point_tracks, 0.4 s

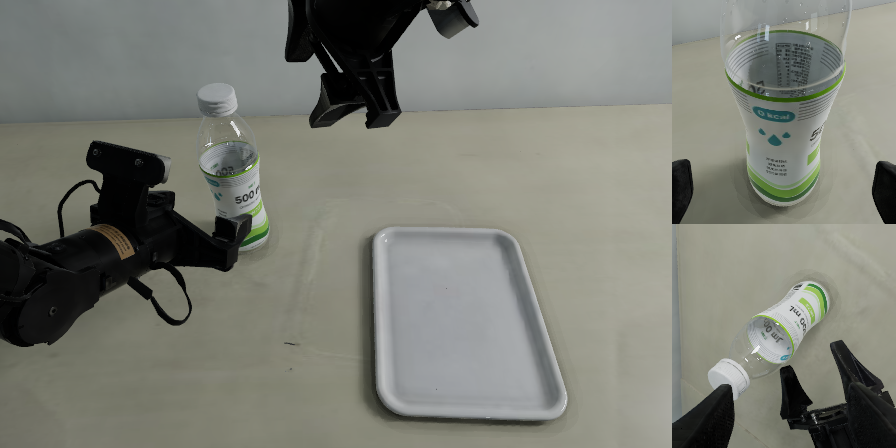R -20 -124 405, -41 35 84, 33 92 -22, 63. L -151 -12 524, 34 -29 89, 93 26 -27, 100. Camera 470, 0 -71 -71
0: (379.4, -27.6, 0.304)
1: (298.4, 43.9, 0.415)
2: (328.6, 123.9, 0.396)
10: (123.7, 249.3, 0.417)
11: (249.3, 227.3, 0.508)
12: (159.9, 200.1, 0.540)

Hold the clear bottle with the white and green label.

0: (379.4, -27.7, 0.304)
1: (298.6, 44.4, 0.414)
2: (328.3, 123.1, 0.396)
10: (157.8, 223.3, 0.453)
11: (269.1, 207.1, 0.544)
12: (184.2, 183.0, 0.576)
